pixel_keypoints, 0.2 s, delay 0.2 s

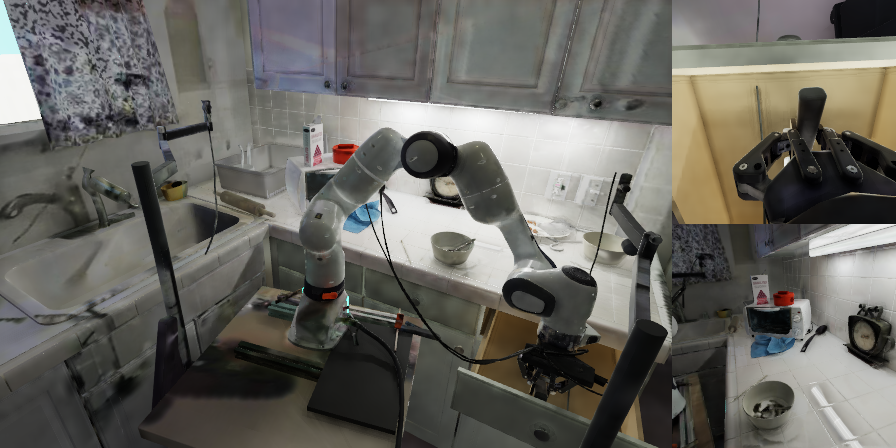R 512 422 937, -2 91 42, -84 -24 49, 28. Camera 676, 0 -90 -44

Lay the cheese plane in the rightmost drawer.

R714711510706765520698760505
